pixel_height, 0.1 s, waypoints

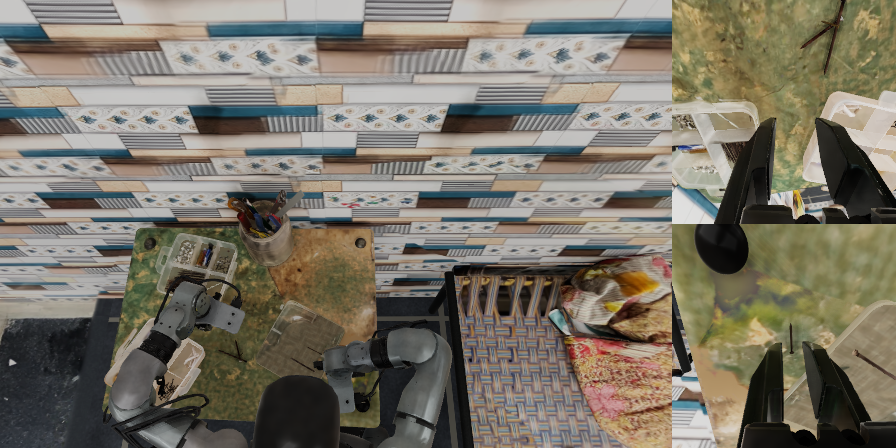R -1 1115 157, 1 100 -2, -100 1 -7, 14. L -287 1029 261, 0 100 -1, -31 -1 -95, 29. Camera 1142, -1 90 44, 100 1 0

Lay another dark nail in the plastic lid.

R339374013501500500501 L211320113500500500499
